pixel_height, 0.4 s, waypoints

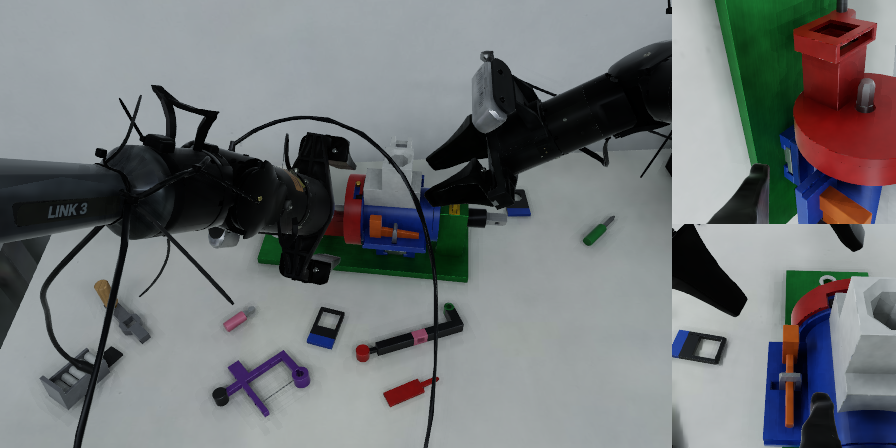R 93 418 472, -81 57 13, 15 -1 99, 51. L -24 436 441, 33 73 60, 21 -67 71, 97. Camera 547, -4 72 69, 100 5 0

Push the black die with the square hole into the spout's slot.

R439177129500500500501 L319242110505549545480
